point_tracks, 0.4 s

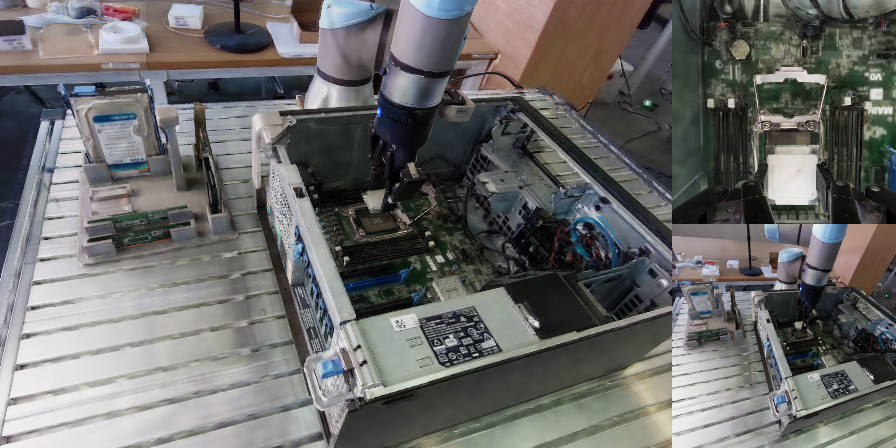R 71 -43 642, -12 69 72, 31 71 -63, 42. Camera 504, 12 -69 -72
0: (401.5, 127.9, 0.556)
1: (375.5, 182.0, 0.661)
2: (391.0, 209.3, 0.623)

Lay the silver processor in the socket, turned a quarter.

0: (396.9, 147.5, 0.580)
1: (377.2, 205.2, 0.673)
2: (382.3, 214.6, 0.659)
